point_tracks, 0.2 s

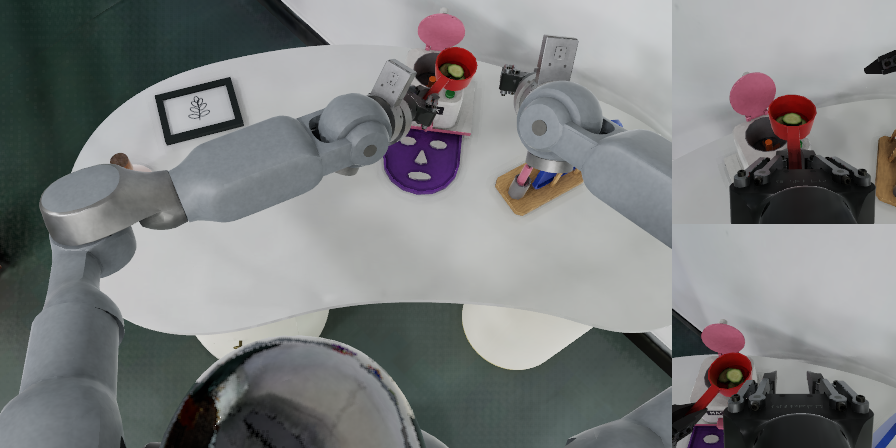R 297 -245 1082, 12 -42 90, 99 13 -7, 35. L 163 -221 1152, 48 -33 81, 80 56 -24, 16. Camera 1143, 0 -39 -92
0: (534.3, 87.4, 0.974)
1: (505.6, 67.6, 1.084)
2: (540.8, 71.8, 1.080)
10: (404.5, 106.9, 1.055)
11: (441.3, 98.6, 1.148)
12: (423.7, 87.8, 1.157)

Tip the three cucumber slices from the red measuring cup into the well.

0: (534.2, 87.3, 0.974)
1: (505.2, 67.6, 1.084)
2: (541.0, 71.8, 1.080)
10: (409.2, 108.6, 1.058)
11: (441.7, 97.9, 1.153)
12: (432.0, 91.7, 1.158)
